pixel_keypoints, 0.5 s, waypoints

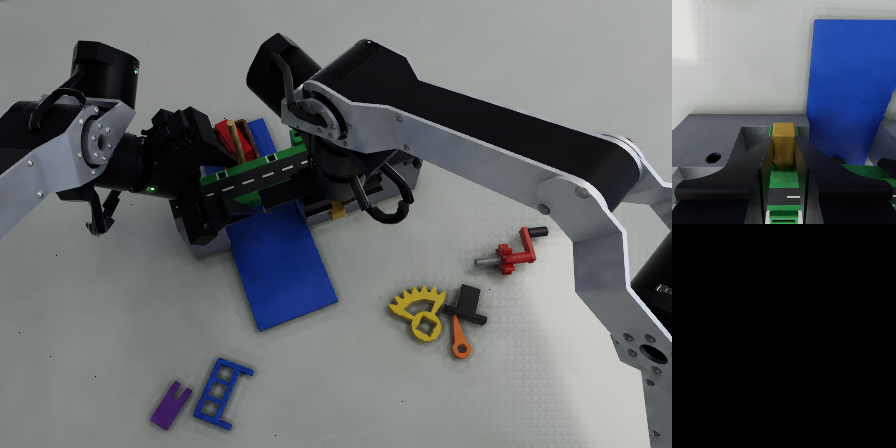R -3 -26 620, -6 29 95, -93 34 -16, 18. L -117 -44 625, 59 11 80, -38 -84 39, 71. Camera 636, 0 -42 -91

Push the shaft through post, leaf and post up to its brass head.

R502406501516452505472475500 L316416500392399501416494498
